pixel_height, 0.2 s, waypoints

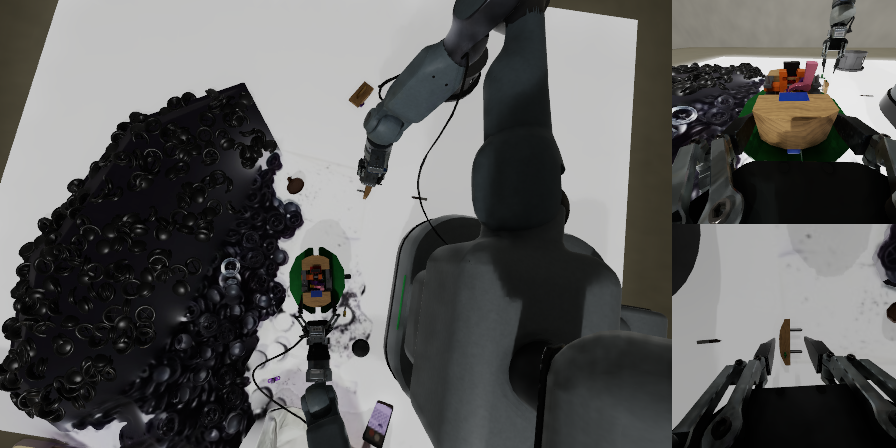R 111 1076 269, -5 96 -26, -98 1 19, 43. L -58 1021 -100, -5 26 96, 100 0 5, 91. Camera 1187, 0 99 12, 100 0 0

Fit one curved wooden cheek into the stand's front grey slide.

R370182103501502499501 L317294166500500500500
